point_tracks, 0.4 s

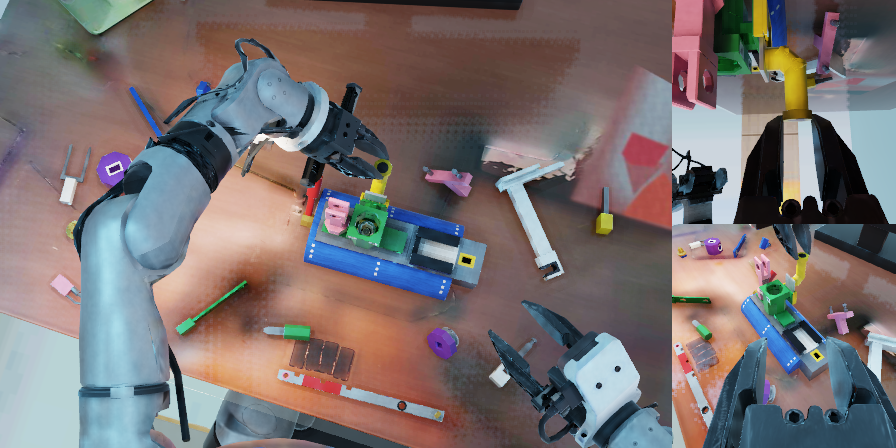R 166 94 778, -60 -63 50, 77 -62 15, 39. L 43 -62 872, 68 35 65, 28 -93 22, 18. Camera 961, 0 -23 -97
0: (613.6, 420.7, 0.718)
1: (491.3, 345.3, 0.774)
2: (538.2, 304.7, 0.782)
10: (295.8, 113.8, 0.794)
11: (382.1, 147.6, 0.876)
12: (372.3, 181.2, 0.867)

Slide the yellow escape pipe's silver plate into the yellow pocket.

0: (613.6, 420.8, 0.718)
1: (490.8, 345.8, 0.774)
2: (538.7, 304.4, 0.782)
10: (295.7, 116.0, 0.800)
11: (379.0, 156.7, 0.880)
12: (374.0, 174.3, 0.876)
